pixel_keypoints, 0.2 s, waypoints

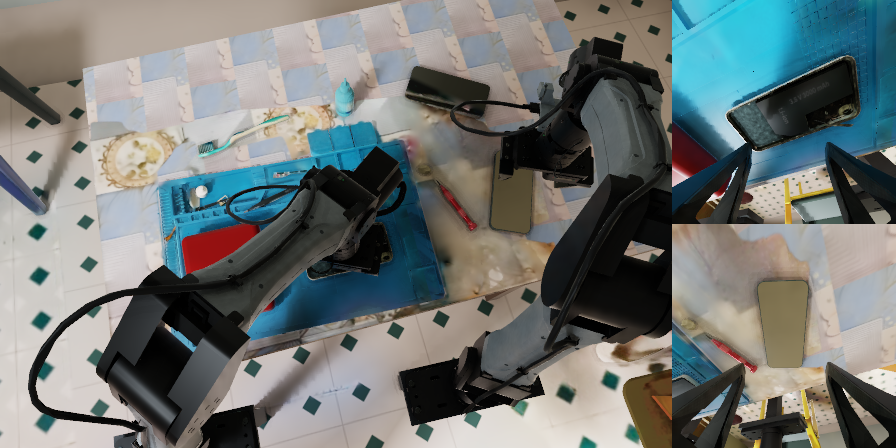R 309 -76 774, -1 32 95, 99 16 -5, 86. L 7 52 772, 2 32 95, 98 16 -7, 78. Camera 798, 0 -31 -95

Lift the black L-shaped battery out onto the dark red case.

R726375500659421500728437500 L504518516531544522474559506
